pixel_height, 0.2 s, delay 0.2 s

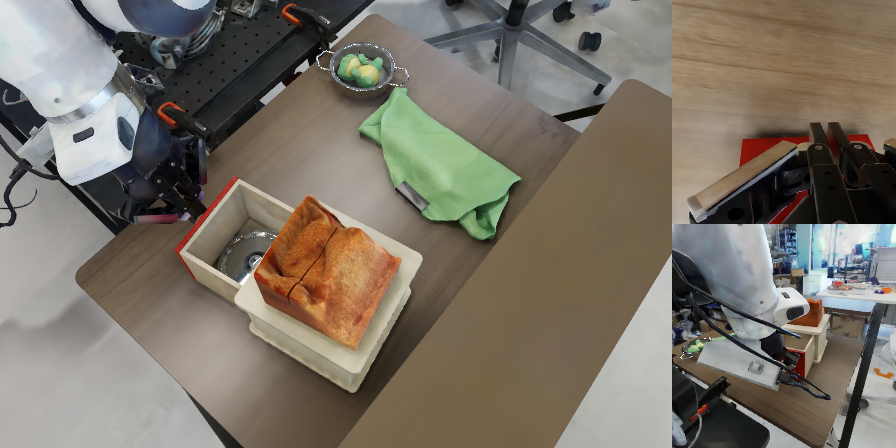R -172 583 306, 32 94 -15, 51 -4 86, 9. Camera 629, 0 89 45, 100 0 0

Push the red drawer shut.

R244246053496502503499
